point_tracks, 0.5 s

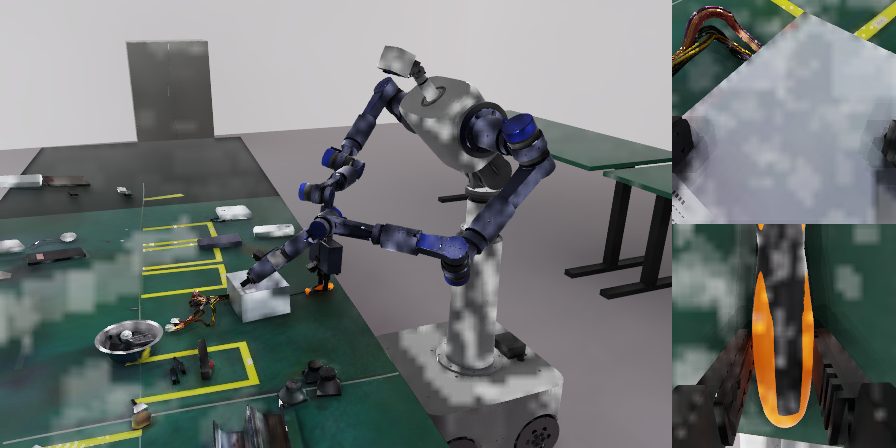R -40 189 1829, -7 96 26, -42 -27 87, 23. L -233 151 1688, -67 49 55, 46 -30 83, 82. Camera 824, 0 -94 -34
0: (325.7, 248.3, 1.797)
1: (325.9, 288.1, 1.810)
2: (320.3, 283.1, 1.848)
10: (280.2, 257.9, 1.621)
11: (264.0, 270.8, 1.730)
12: (243.2, 284.4, 1.645)

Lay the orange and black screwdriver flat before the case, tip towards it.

0: (326.0, 248.9, 1.796)
1: (324.8, 287.3, 1.819)
2: (322.1, 284.9, 1.836)
